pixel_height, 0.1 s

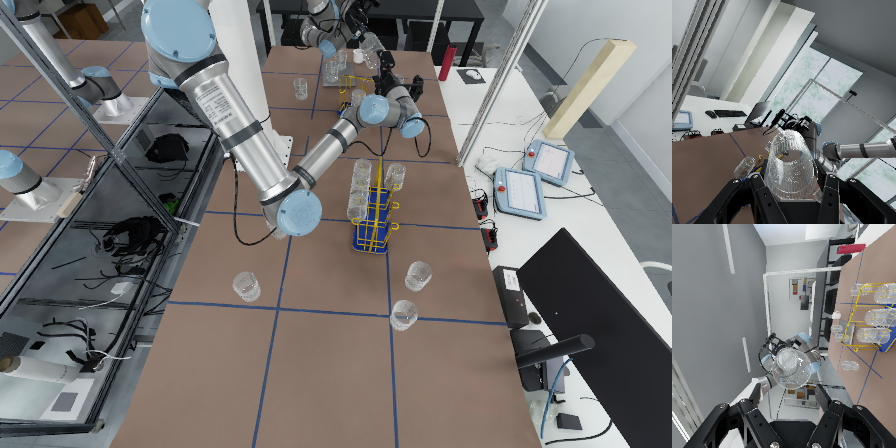R 150 493 1022, -27 -13 96, -3 99 13, 88. L 129 481 1140, 31 21 -93, -73 -57 -37, 71. Camera 1004, 1 82 57, 100 -1 0

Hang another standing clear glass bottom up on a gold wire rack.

R377064511 L370060456519483532469
